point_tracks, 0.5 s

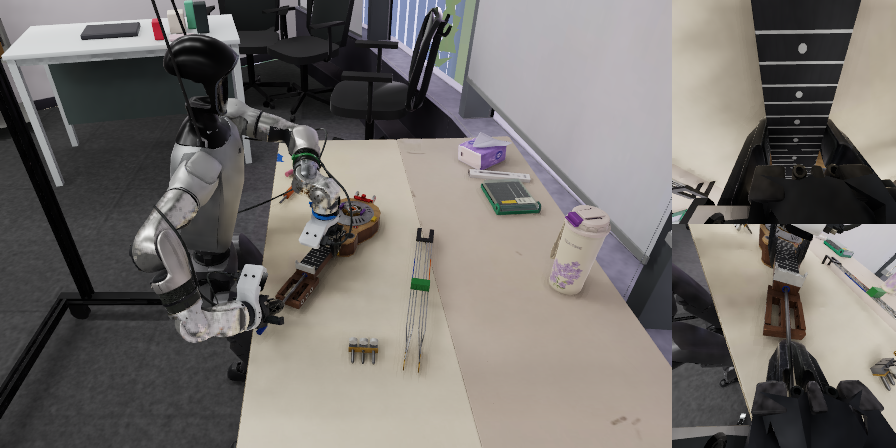R -117 166 1010, 50 -4 87, 87 5 -50, 5. L -25 67 1167, 0 81 58, -90 -26 36, 44. Camera 768, 0 -81 -59
0: (241.0, 315.4, 0.906)
1: (274.7, 303.2, 1.016)
2: (284.6, 304.7, 1.004)
10: (325.0, 210.6, 1.097)
11: (314.0, 248.3, 1.178)
12: (337.6, 255.7, 1.155)

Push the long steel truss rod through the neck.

0: (245.3, 310.9, 0.916)
1: (279.1, 299.2, 1.025)
2: (286.9, 300.4, 1.015)
10: (325.1, 210.5, 1.097)
11: (316.8, 249.1, 1.176)
12: (334.8, 254.8, 1.158)
